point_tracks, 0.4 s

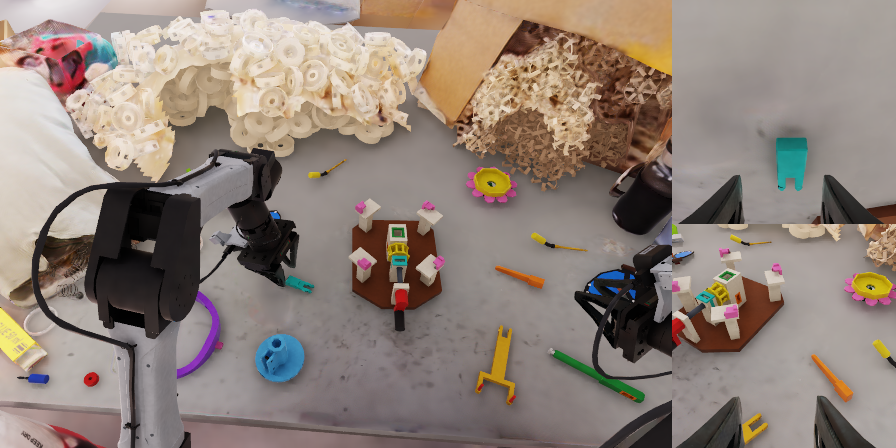R 359 96 632, -49 -34 80, 85 -41 34, 37. L -96 88 838, 28 69 67, 40 -71 57, 41. Camera 752, 0 -62 -78
0: (690.1, 340.2, 0.536)
1: (580.4, 302.4, 0.622)
2: (607.1, 283.4, 0.641)
10: (258.6, 227.2, 0.758)
11: (291.6, 259.3, 0.856)
12: (276.0, 285.0, 0.821)

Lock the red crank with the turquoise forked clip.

0: (690.1, 340.2, 0.536)
1: (580.2, 302.6, 0.622)
2: (607.4, 283.2, 0.642)
10: (264.2, 233.2, 0.774)
11: (295.9, 263.8, 0.872)
12: (281.3, 289.2, 0.837)
